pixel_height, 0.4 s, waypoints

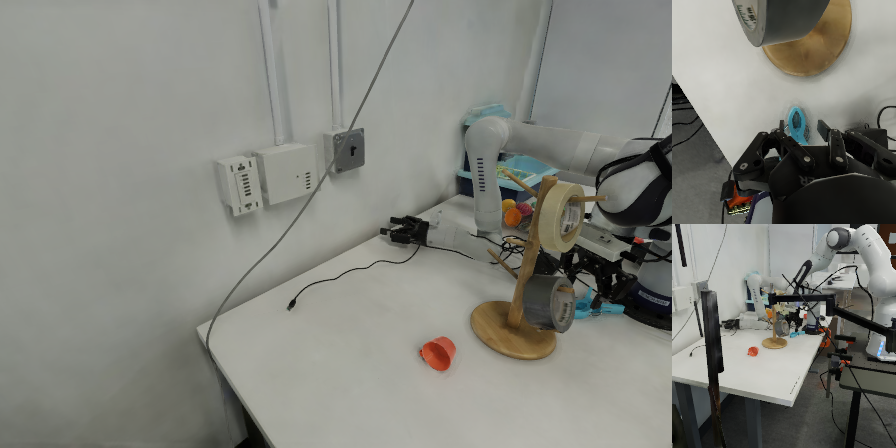R 520 503 579, -10 99 -2, -30 -1 95, 62. Camera 551, -2 45 89, 100 5 0

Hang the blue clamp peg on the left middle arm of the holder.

R579309015499496502499
